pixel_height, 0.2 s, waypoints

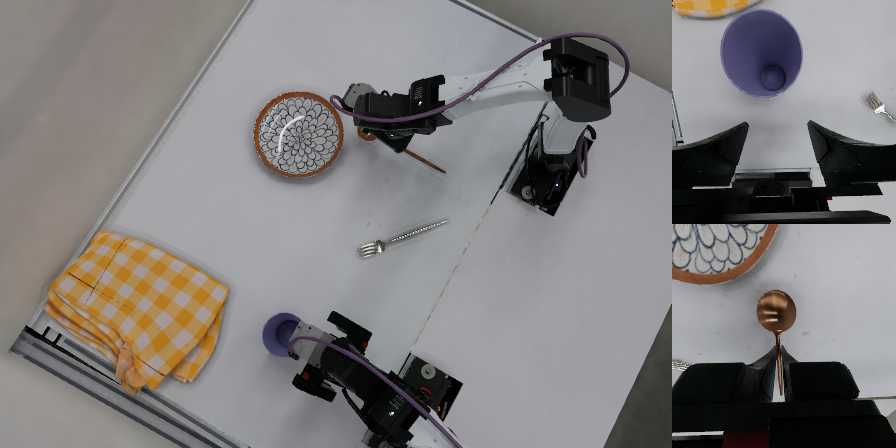R 105 1168 387, -29 94 19, 50 -2 86, 6. L -29 1123 -51, -58 74 34, 50 -1 87, 95. Camera 1224, -1 98 17, 100 1 0

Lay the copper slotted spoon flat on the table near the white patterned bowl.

R387145030498497501494 L326351101500501500501
